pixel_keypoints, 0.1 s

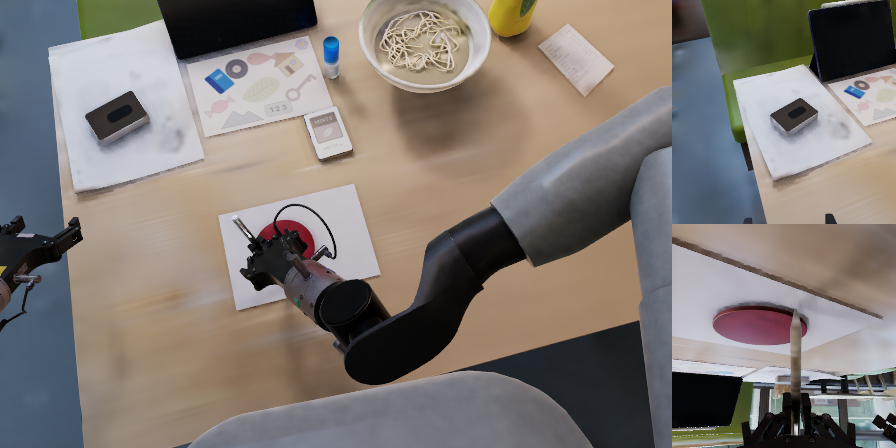R -104 33 772, -51 -26 82, -72 66 -23, 9. L -392 4 755, 4 -52 85, 100 3 -3, 71. Camera 815, 0 -34 -94

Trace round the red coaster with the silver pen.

R462575463431530473418549474
